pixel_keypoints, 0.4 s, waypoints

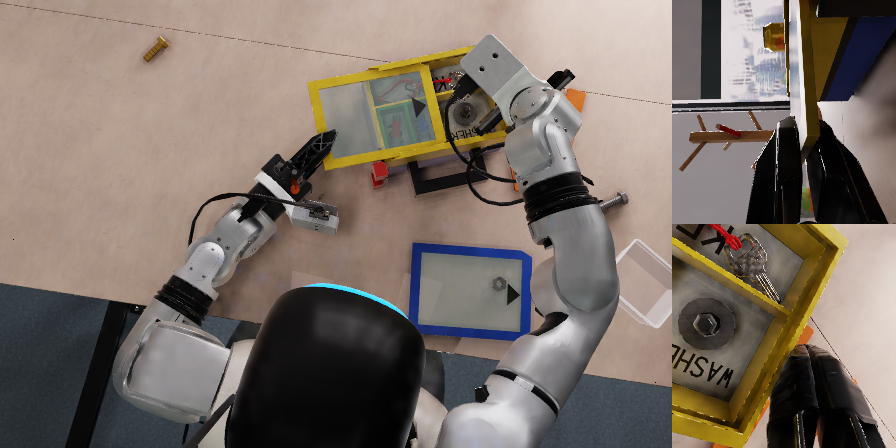R 216 -168 890, -3 -37 93, 69 -68 -24, 0. L -7 -108 885, 69 -71 15, -2 19 98, 4. Camera 920, 0 -18 -98

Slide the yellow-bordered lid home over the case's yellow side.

R694336505659317505671300506 L428473500495377497495370502
